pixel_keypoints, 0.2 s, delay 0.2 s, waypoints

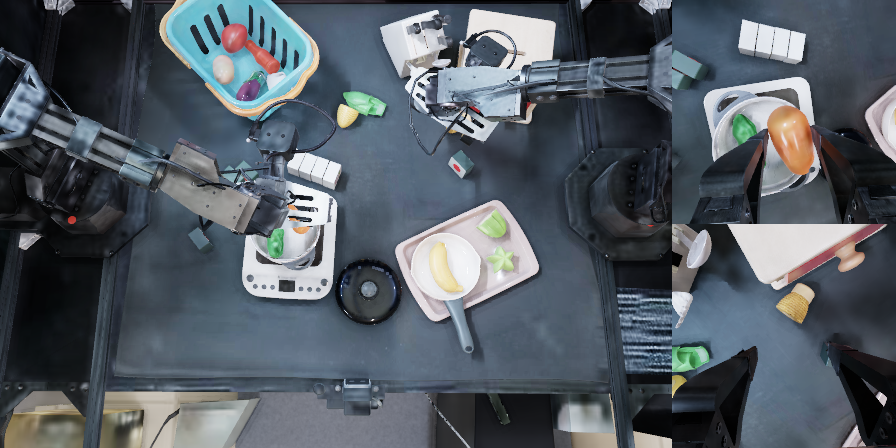R 193 -182 997, 18 -1 98, 79 60 -14, 61. L -61 -30 902, 22 -8 97, 97 10 -21, 35. Camera 1000, -1 -27 -96

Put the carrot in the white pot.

R614324508595323508635364505 L437489515467481518455479509
